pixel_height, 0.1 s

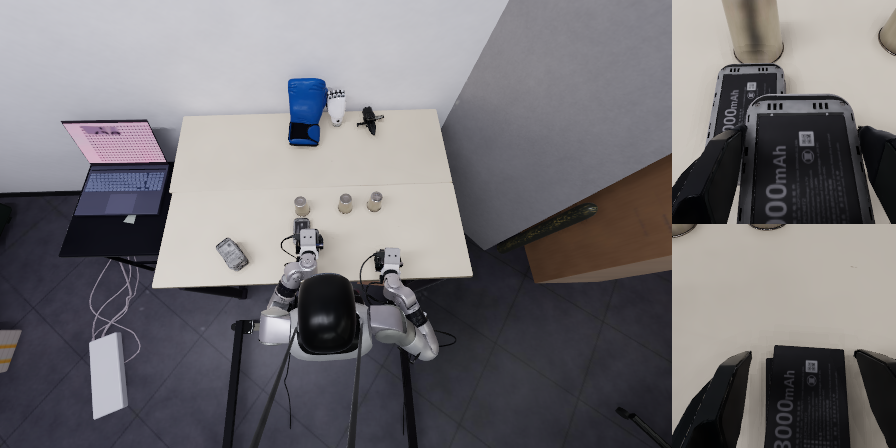R 179 947 242, 2 58 81, 100 0 -2, 60. L -98 933 302, -3 58 82, 100 2 2, 63. Camera 1006, 0 94 35, 100 0 0

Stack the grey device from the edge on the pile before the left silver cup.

R386253059500500500499 L301232061499501500489
